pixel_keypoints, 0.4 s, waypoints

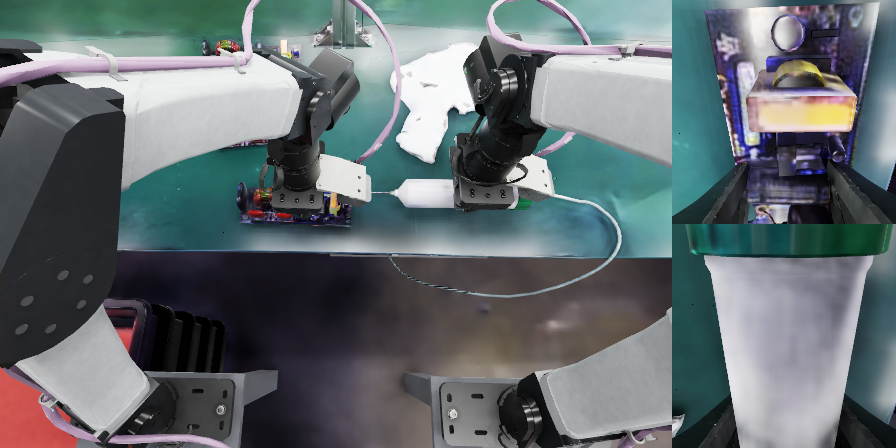R 192 -43 572, 1 35 94, -3 94 -35, 41. L -50 -36 583, -2 36 93, -3 93 -37, 40. Camera 567, -2 -33 -95

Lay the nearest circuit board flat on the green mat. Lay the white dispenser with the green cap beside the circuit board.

R656391485624428487627481491 L466389483473475492475426486
